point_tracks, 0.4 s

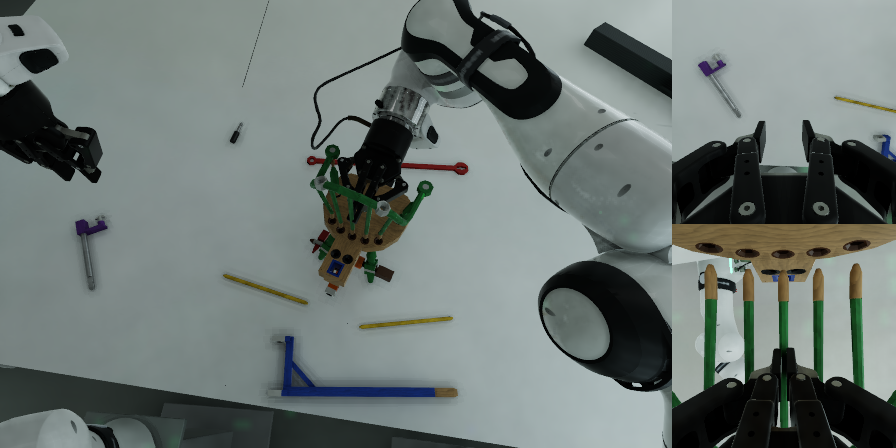R 31 -15 609, -41 91 -9, 90 39 -20, 6. L -375 -75 531, -1 45 89, 100 9 -3, 38. Camera 756, 1 -45 -89
0: (383.2, 151.5, 0.620)
1: (347.2, 212.1, 0.611)
2: (361.6, 218.2, 0.606)
10: (15.8, 113.6, 0.424)
11: (98.8, 174.5, 0.530)
12: (60.4, 171.1, 0.532)

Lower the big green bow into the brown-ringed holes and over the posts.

0: (382.8, 154.7, 0.626)
1: (349.1, 215.6, 0.619)
2: (359.8, 220.2, 0.615)
10: (15.8, 113.7, 0.424)
11: (98.6, 174.5, 0.530)
12: (60.4, 171.2, 0.532)
